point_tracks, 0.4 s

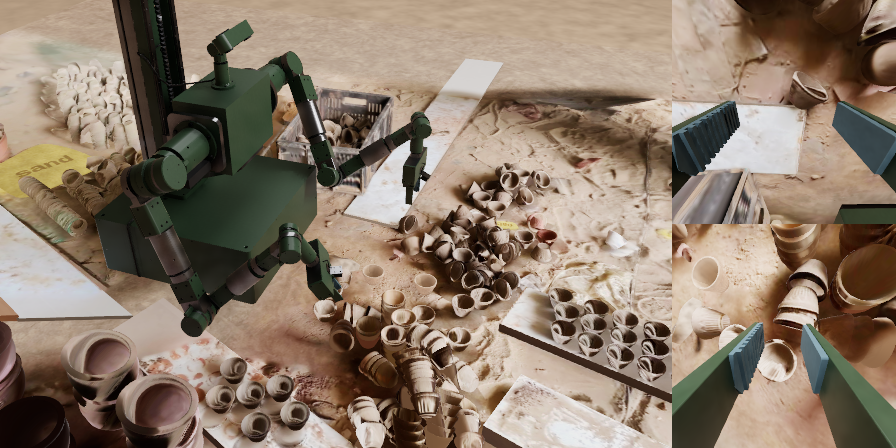R 2 192 1795, 43 61 67, 10 71 -70, 34. L 267 -104 2217, 0 83 56, -37 53 -77, 86. Camera 1294, 0 -83 -56
0: (317.8, 268.1, 1.715)
1: (335.9, 284.4, 1.814)
2: (337.9, 299.5, 1.776)
10: (415.0, 163.8, 2.149)
11: (408.4, 201.6, 2.176)
12: (416.7, 186.8, 2.258)

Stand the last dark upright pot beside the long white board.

0: (357.7, 258.5, 1.716)
1: (373.5, 275.9, 1.815)
2: (380.8, 287.9, 1.775)
10: (414.6, 164.2, 2.148)
11: (408.0, 202.0, 2.176)
12: (416.3, 187.2, 2.257)
